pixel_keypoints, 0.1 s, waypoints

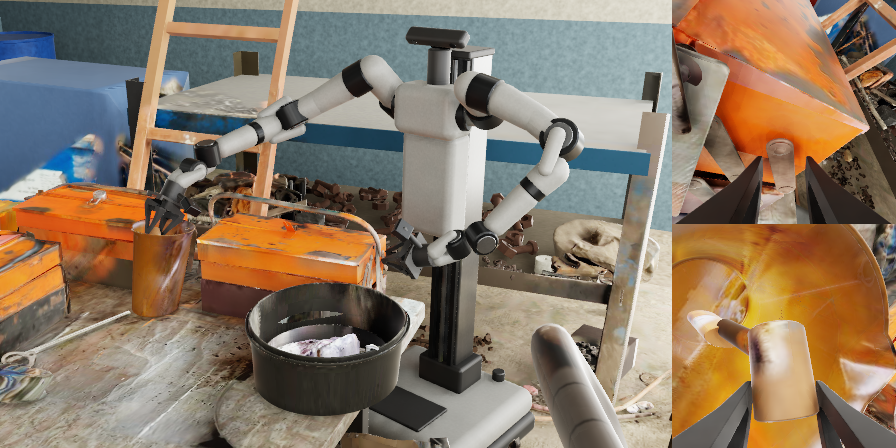R -459 20 1942, -39 91 -14, -54 -35 -76, 38. L 129 82 1908, -77 7 63, 41 -71 57, 27. Camera 887, 0 -94 -34

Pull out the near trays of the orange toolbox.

R341453501324519492318515507 L589544501552535502544559499
